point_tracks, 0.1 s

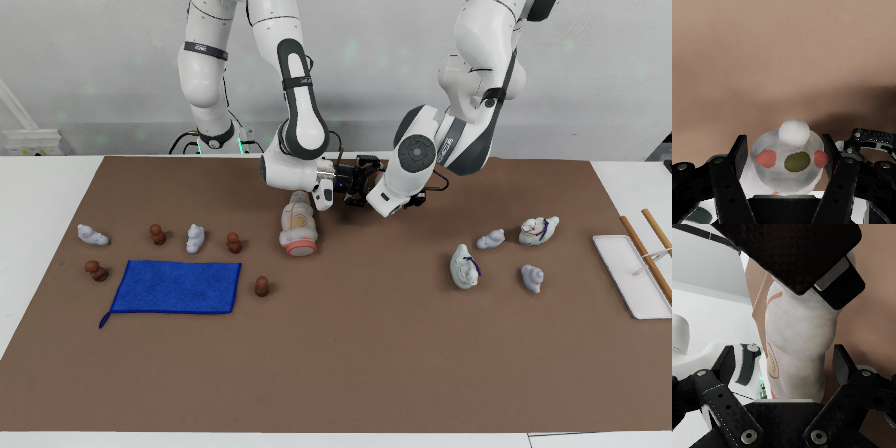R 137 -112 1066, 92 7 38, -27 83 50, 85. L 152 -52 1027, 1 23 97, -100 -5 3, 66. Camera 875, 2 -60 -80
0: (345.6, 179.4, 1.020)
1: (390.9, 167.4, 1.040)
2: (378.6, 200.1, 1.092)
10: (398.8, 190.9, 0.910)
11: (376.5, 204.1, 1.028)
12: (408.2, 205.5, 1.025)

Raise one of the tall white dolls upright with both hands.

0: (352.4, 185.0, 1.032)
1: (397.0, 174.4, 1.054)
2: (383.5, 206.3, 1.105)
10: (397.4, 191.2, 0.909)
11: (382.2, 204.6, 1.026)
12: (399.1, 205.4, 1.026)
